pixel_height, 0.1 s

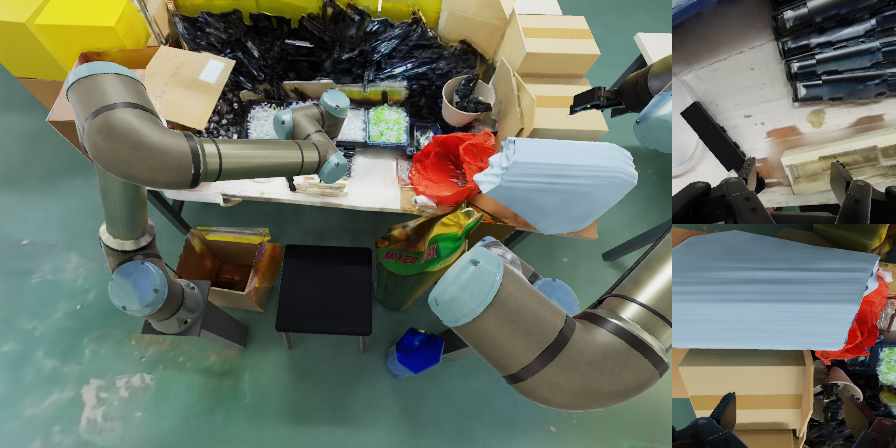R 554 548 542, 0 88 48, -100 -3 4, 88. L -86 918 633, -25 97 -5, 91 22 -37, 65. Camera 972, -1 90 44, 100 1 0

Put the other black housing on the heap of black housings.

L303176049508468489501
